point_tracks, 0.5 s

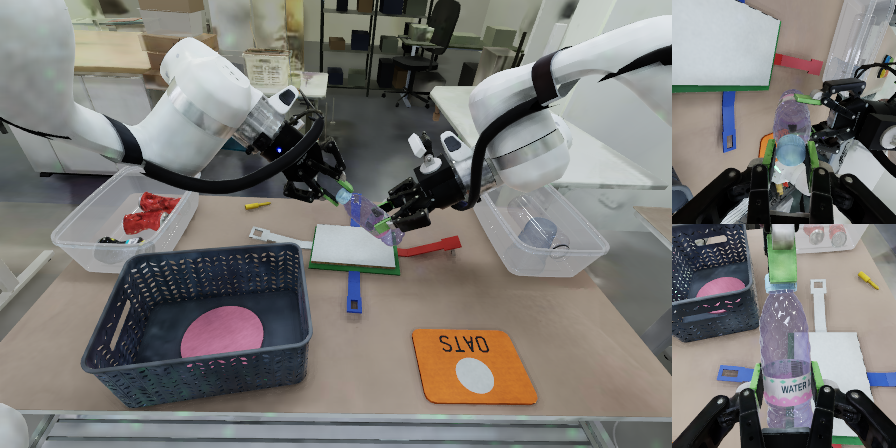R 87 -10 677, -84 43 32, 0 -61 79, 50. L 8 -59 638, 73 54 41, 67 -67 -32, 30. Camera 555, 5 -79 -61
0: (434.2, 192.1, 0.638)
1: (380.8, 229.8, 0.650)
2: (377.1, 209.1, 0.705)
10: (290.8, 154.2, 0.588)
11: (349.0, 184.2, 0.630)
12: (331.5, 202.2, 0.646)

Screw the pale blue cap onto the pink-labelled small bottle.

0: (434.1, 192.0, 0.637)
1: (379.5, 223.4, 0.664)
2: (377.9, 214.6, 0.688)
10: (291.5, 154.9, 0.590)
11: (353.0, 181.3, 0.628)
12: (329.0, 206.0, 0.650)
